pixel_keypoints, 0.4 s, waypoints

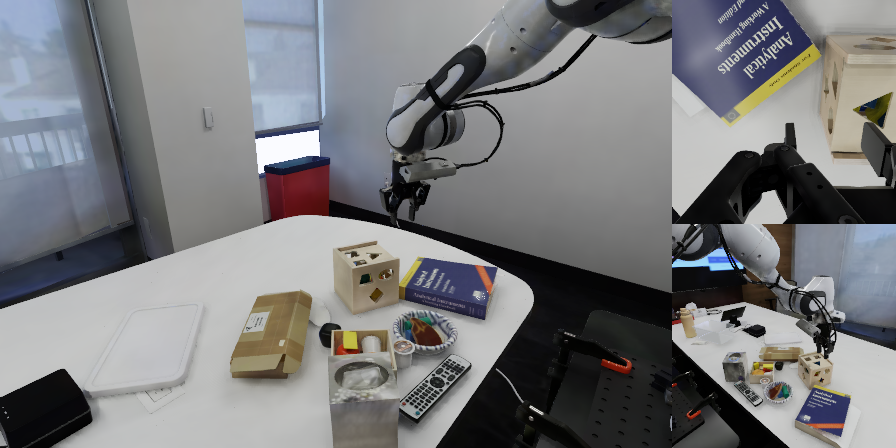R 180 -14 1053, 0 89 46, -92 18 -34, 52. Camera 616, -3 -93 -37

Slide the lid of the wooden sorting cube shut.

R572432493585490499551500488
